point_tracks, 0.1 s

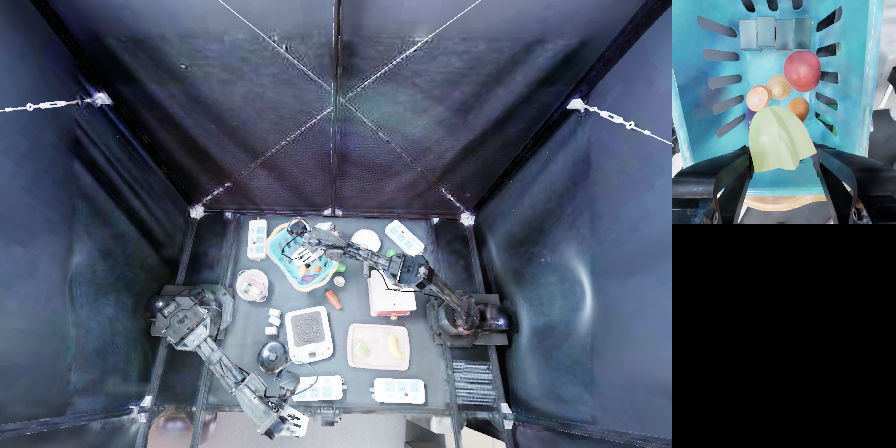R -84 130 1163, -9 42 90, 78 -53 32, 43. L -144 557 913, 5 49 87, -97 -20 17, 62. Camera 1253, 2 -44 -90
0: (313.8, 248.3, 1.054)
1: (305.7, 264.8, 1.152)
2: (319.8, 254.9, 1.173)
10: (276.7, 421.8, 0.808)
11: (272.1, 415.5, 0.919)
12: (299.1, 424.1, 0.906)

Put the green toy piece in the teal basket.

0: (310.2, 252.9, 1.076)
1: (303.8, 268.7, 1.175)
2: (316.4, 259.5, 1.194)
10: (276.7, 421.7, 0.808)
11: (272.1, 415.5, 0.919)
12: (299.2, 424.2, 0.906)
